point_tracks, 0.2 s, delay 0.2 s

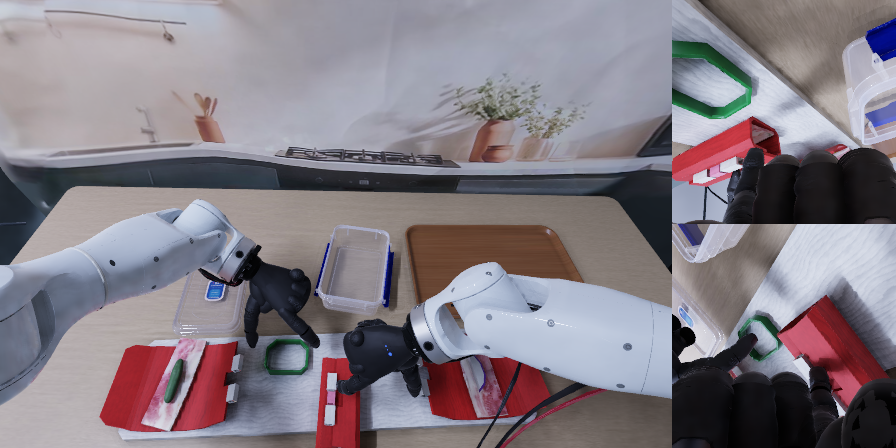R 66 238 619, 14 62 77, 99 -6 -13, 92, tips -45 -95 208, -35 -213 200, -10 -146 111, 0 -145 100, 18 -139 91. L -89 198 684, 0 95 32, 100 1 -3, 89, tips -24 89 211, -14 202 208, -2 137 116, 12 137 103, 26 136 94. Camera 698, 0 -69 -72
0: (369.8, 336.6, 0.526)
1: (342.1, 363.7, 0.626)
2: (407.8, 362.7, 0.612)
3: (-0.045, -0.095, 0.208)
4: (-0.035, -0.213, 0.200)
5: (-0.010, -0.146, 0.111)
6: (0.000, -0.145, 0.100)
7: (0.018, -0.139, 0.091)
10: (286.3, 271.4, 0.646)
11: (317.8, 329.4, 0.683)
12: (260.3, 328.3, 0.686)
13: (-0.024, 0.089, 0.211)
14: (-0.014, 0.202, 0.208)
15: (-0.002, 0.137, 0.116)
16: (0.012, 0.137, 0.103)
17: (0.026, 0.136, 0.094)

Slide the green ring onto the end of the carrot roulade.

0: (369.8, 336.6, 0.526)
1: (341.6, 363.7, 0.626)
2: (408.4, 362.6, 0.612)
3: (-0.044, -0.096, 0.208)
10: (287.3, 280.9, 0.656)
11: (318.4, 338.3, 0.691)
12: (260.2, 336.8, 0.694)
14: (-0.014, 0.201, 0.208)
